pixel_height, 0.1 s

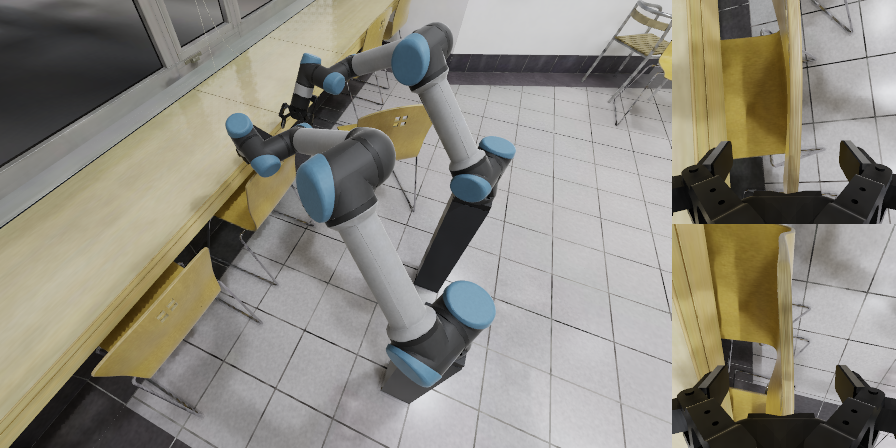R -184 802 1110, -32 90 -31, 93 22 -31, 85. L -293 793 868, -4 92 38, 85 23 -47, 85. Camera 887, 0 80 60, 100 0 0

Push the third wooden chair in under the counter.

R294127100501500500501 L259165112500500500501
